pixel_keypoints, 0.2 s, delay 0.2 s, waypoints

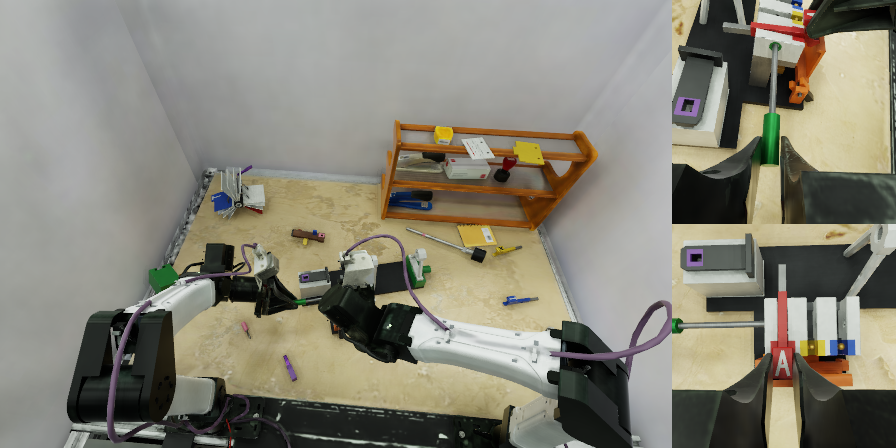R 29 177 742, -15 -26 96, 99 -10 13, 15. L -102 181 769, 95 9 29, 17 62 -77, 14. Camera 819, 2 -62 -79

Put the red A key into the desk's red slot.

R524660499508618502517616499 L405612501458618508457609494
